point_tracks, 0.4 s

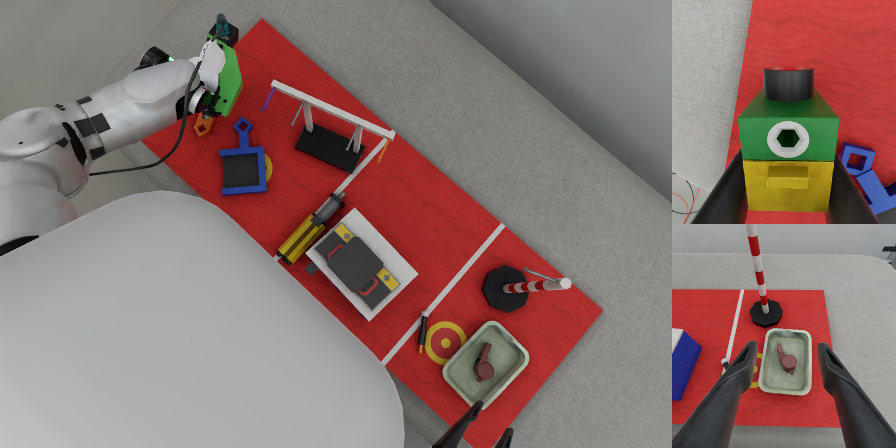R 176 226 577, 61 -60 52, 74 66 -10, 41. L -174 -212 785, 12 -28 95, 86 51 4, 28. Camera 795, 0 -15 -99
0: (439.3, 522.2, 0.514)
1: (472.0, 406.4, 0.580)
2: (514.2, 444.7, 0.574)
10: (191.2, 87.9, 0.671)
11: (235.4, 93.5, 0.786)
12: (208.0, 77.2, 0.784)

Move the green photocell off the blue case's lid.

0: (439.3, 522.1, 0.514)
1: (472.0, 406.4, 0.580)
2: (514.3, 444.6, 0.574)
10: (184.9, 56.6, 0.672)
11: (219.1, 76.3, 0.791)
12: (206.8, 72.6, 0.792)
